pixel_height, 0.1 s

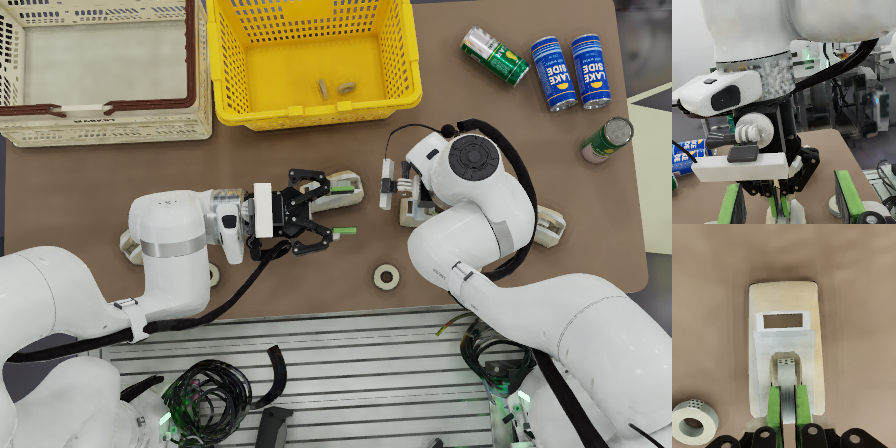R 183 1349 259, 0 100 -1, 5 1 100, 11. L 16 1203 227, 100 0 6, 6 1 -100, 59. Camera 1420, -1 99 17, 100 1 0

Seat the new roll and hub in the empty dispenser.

R441207071500500500489 L350210217500500500499
